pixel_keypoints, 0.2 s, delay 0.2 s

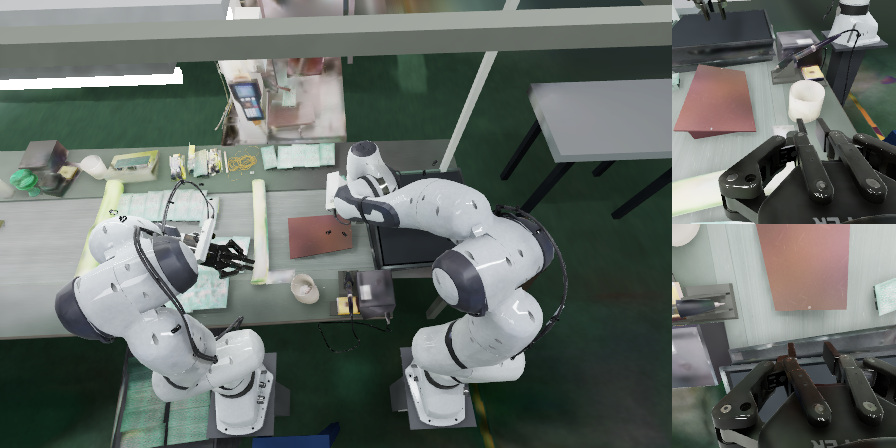R 79 -26 1208, 2 50 87, 0 -87 50, 37. L -282 134 1146, 88 29 37, -8 87 -49, 18. Camera 1217, -1 -49 -87

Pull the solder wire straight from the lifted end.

done
